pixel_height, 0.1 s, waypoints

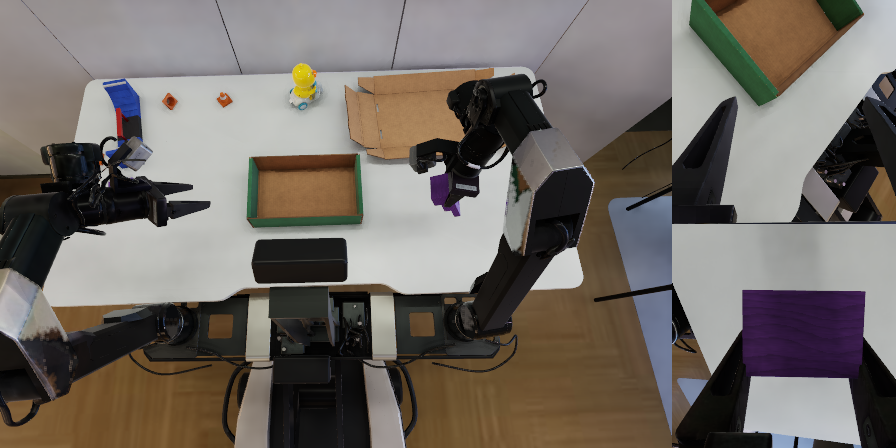R 224 689 295, -12 98 -18, 10 19 98, 54. L -260 624 258, 74 57 36, 65 -46 -60, 79. Camera 820, 0 95 31, 100 0 0

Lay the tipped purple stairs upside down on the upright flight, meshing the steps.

R422196139493503524458 L208189200506521488501
